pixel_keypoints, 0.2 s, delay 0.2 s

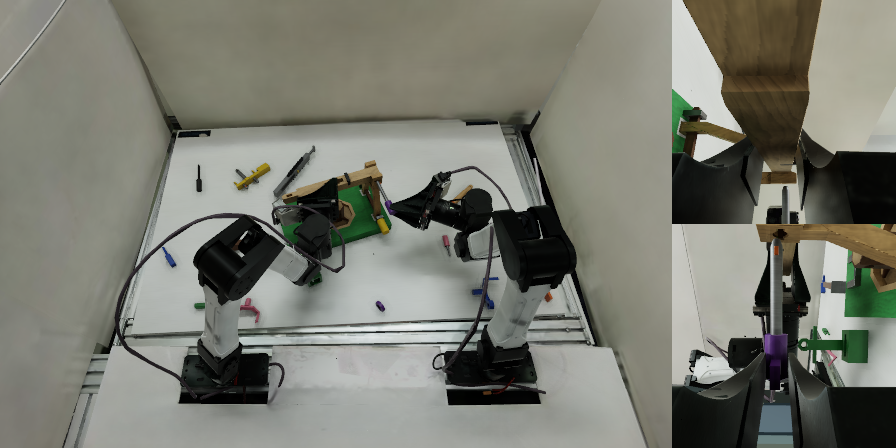R 145 -40 952, -90 -36 25, 3 52 86, 17. L -12 -97 1000, -5 -85 52, -4 -52 -85, 24. Camera 964, -3 -53 -85

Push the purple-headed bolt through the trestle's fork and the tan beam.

R607502502561472509560479494 L499501495497439507497446487
